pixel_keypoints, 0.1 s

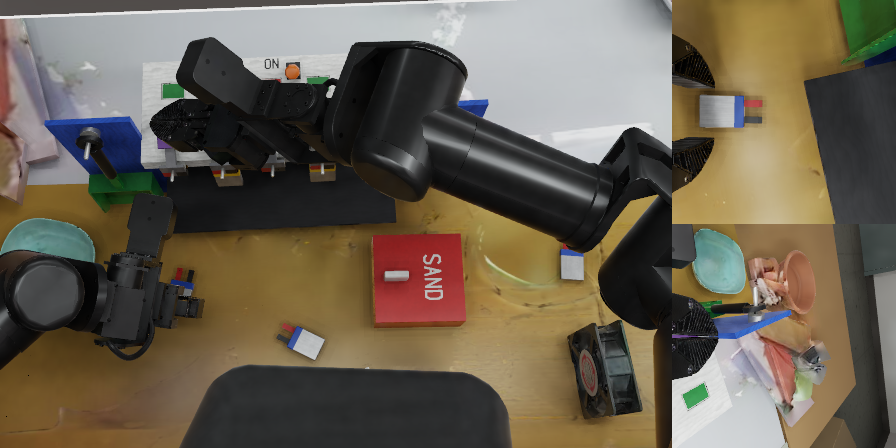R -201 -115 886, -78 -8 62, 30 -92 26, 0. L -231 111 1074, 3 11 99, 98 17 -5, 45. Camera 1104, 0 -27 -96

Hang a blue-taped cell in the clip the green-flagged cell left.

R401353500 L316611500362620500314607500
